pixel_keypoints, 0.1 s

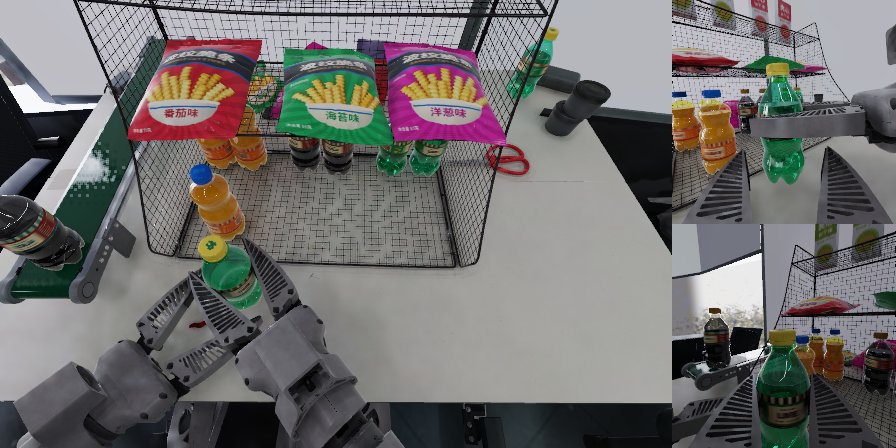R -147 53 410, -64 -61 46, 77 -54 34, 68. L -151 104 435, 65 -61 46, 76 55 -34, 101. Camera 494, 0 -53 -85

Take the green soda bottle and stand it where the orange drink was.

R439665499362588503416534497 L338679533439619533385546527
